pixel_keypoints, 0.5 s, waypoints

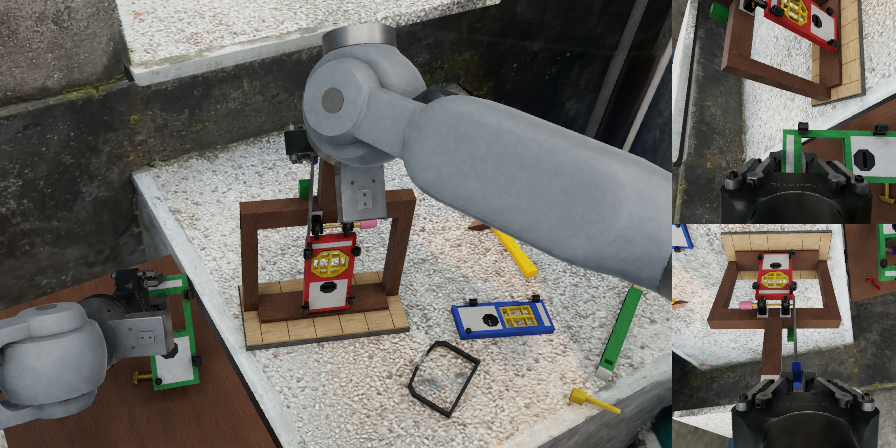R -26 -83 845, -18 3 98, -98 9 -19, 12. L -226 83 939, 12 -14 98, 9 99 13, 23. Camera 869, 7 -72 -69

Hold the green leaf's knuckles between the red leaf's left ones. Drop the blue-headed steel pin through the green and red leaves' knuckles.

R496373500486394499470396501 L407687500427598482426580476
